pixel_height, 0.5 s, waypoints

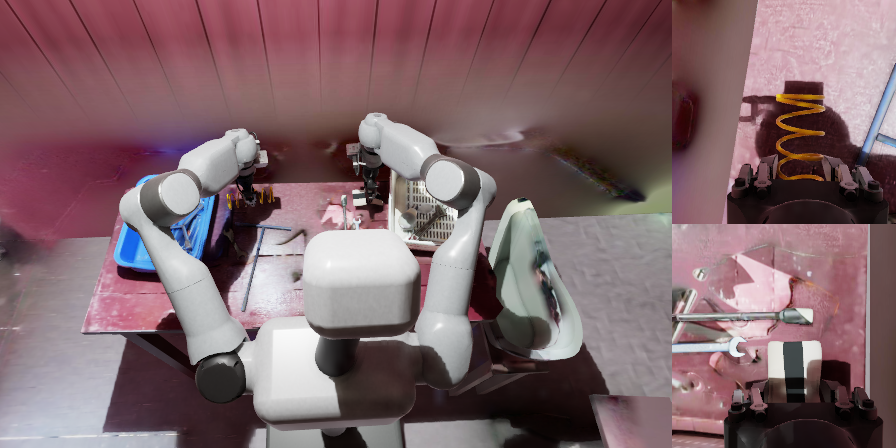R 115 1118 777, 0 100 -2, -6 2 100, 59. L -268 1100 757, -3 99 15, 22 15 -96, 51. Camera 1158, 1 86 51, 100 -1 0

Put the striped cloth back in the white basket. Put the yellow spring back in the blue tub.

R390174139502507500488 L213182133503512500460
